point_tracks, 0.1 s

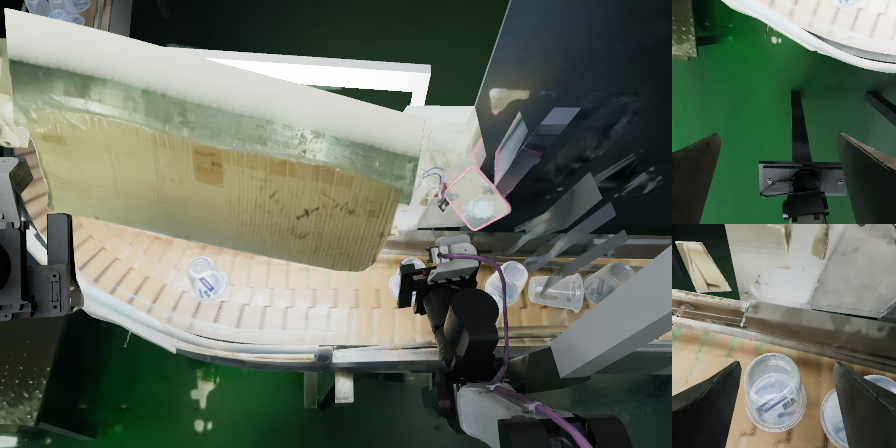R 143 66 788, -15 -73 67, 99 -15 7, 68. L -334 83 534, -5 7 100, 100 -5 5, 87. Camera 811, 0 -52 -86
0: (445.6, 328.3, 0.708)
1: (396.9, 268.4, 0.785)
2: (449.1, 260.3, 0.791)
10: (-44.8, 310.3, 0.414)
11: (84.4, 295.4, 0.537)
12: (-14.9, 301.3, 0.531)

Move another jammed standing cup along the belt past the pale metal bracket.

0: (442.0, 315.2, 0.716)
1: (392.0, 257.2, 0.789)
2: (442.7, 247.4, 0.797)
10: (-44.9, 310.3, 0.414)
11: (84.3, 295.3, 0.537)
12: (-15.0, 301.2, 0.531)
